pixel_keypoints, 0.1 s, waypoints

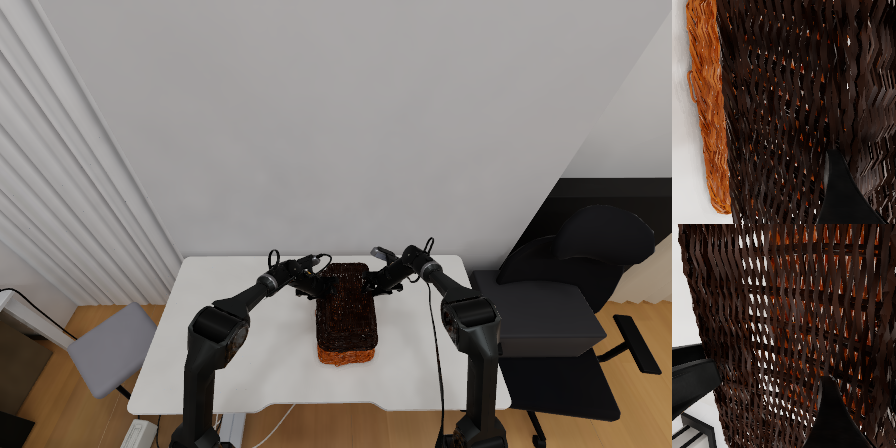R 107 214 1020, -53 54 65, 85 36 39, 33. L -23 219 1010, 50 43 75, 86 -35 -38, 34. Camera 1105, 1 -68 -73

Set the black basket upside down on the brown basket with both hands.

R550588527520609522531613520 L479595525506606523495610521
